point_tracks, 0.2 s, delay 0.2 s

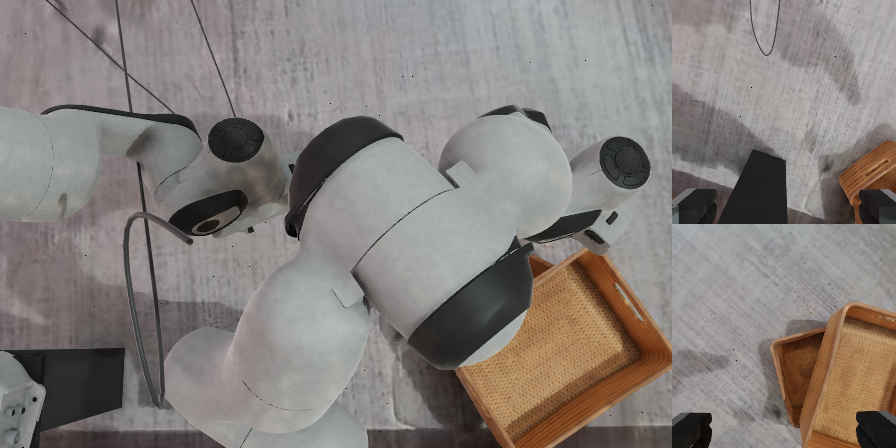R 353 -17 1020, -1 21 98, 75 65 -13, 78. L -108 -11 1043, 8 35 94, 93 -37 6, 78. Camera 1514, 0 -19 -98
0: (574.1, 195.7, 0.902)
1: (523.2, 195.0, 1.026)
2: (569.7, 232.8, 1.013)
10: (259.8, 189.5, 0.931)
11: (299.9, 207.0, 1.046)
12: (246.5, 227.9, 1.040)

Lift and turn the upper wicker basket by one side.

0: (597.7, 224.0, 0.977)
1: (550.0, 216.6, 1.102)
2: (588.2, 257.5, 1.088)
10: (318.9, 204.0, 1.007)
11: (350.9, 218.4, 1.121)
12: (303.0, 241.7, 1.114)
